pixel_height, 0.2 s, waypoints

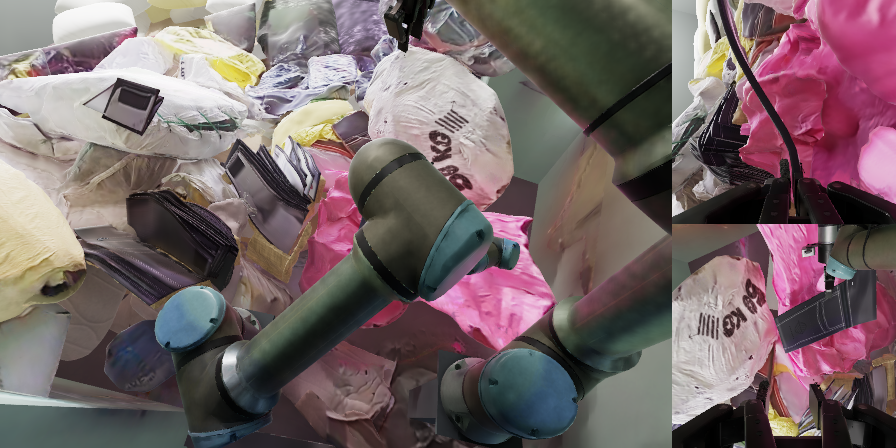R 133 301 620, 9 96 25, -65 25 -72, 38. L 199 825 516, -66 48 58, 39 88 -28, 5. Camera 867, -3 84 54, 100 3 0

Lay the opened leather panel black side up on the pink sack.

R409038566500500500508 L406227041500500500533
